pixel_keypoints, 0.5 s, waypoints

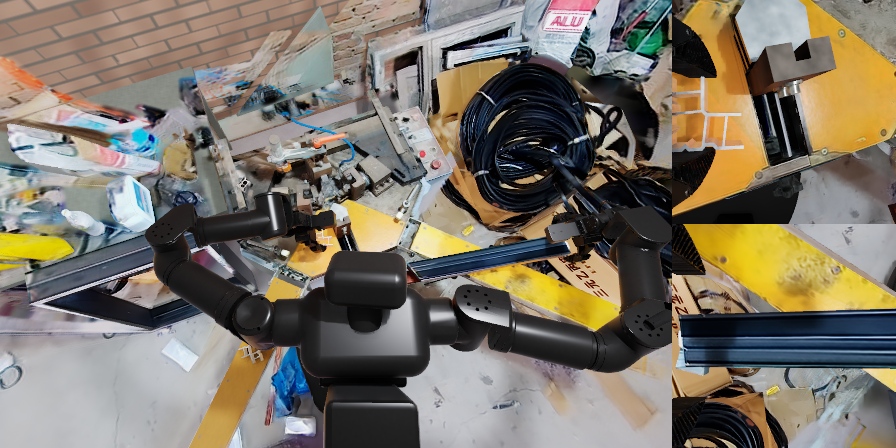R 726 59 1096, 10 29 95, -17 -94 30, 101. L -51 52 1219, 38 25 89, 10 95 -31, 62. Camera 1241, -1 -31 -95

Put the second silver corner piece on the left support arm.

R744512500729552501716503498 L434572417455585430452567421
